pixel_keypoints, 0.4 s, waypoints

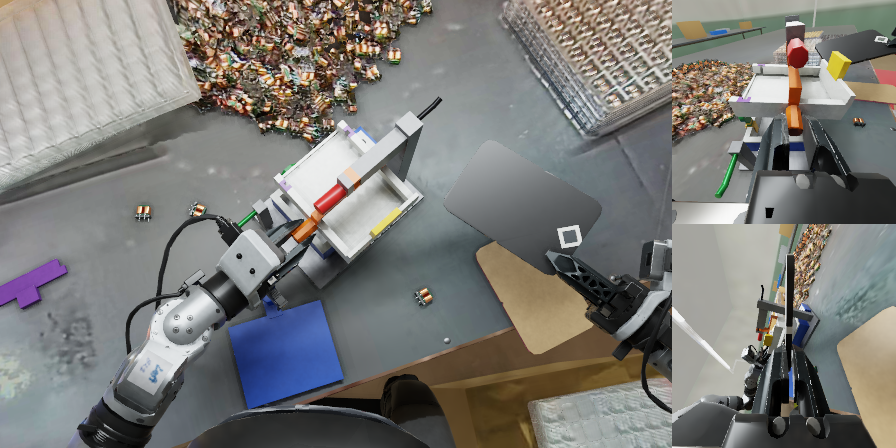R 247 39 614, -74 -62 28, 26 13 96, 5. L -39 10 636, 69 -57 44, 68 73 -11, 16. Camera 718, 0 -28 -96

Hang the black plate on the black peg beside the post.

R844566417724496483731493470 L387610500472523501461504498
